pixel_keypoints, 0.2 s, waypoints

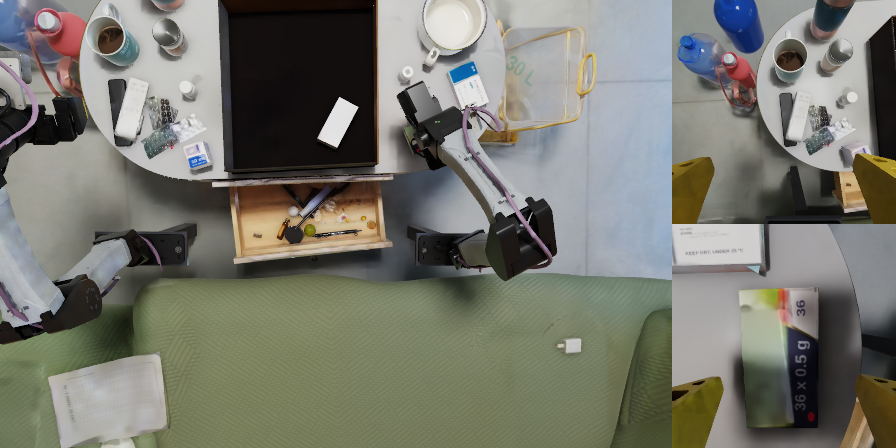R 227 -207 1051, 25 -20 95, 38 92 9, 94. L -480 -195 748, -6 -55 83, 100 -1 7, 94. Camera 1101, 7 8 -99

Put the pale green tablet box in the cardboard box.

R594364521587327519606399519 L168365500
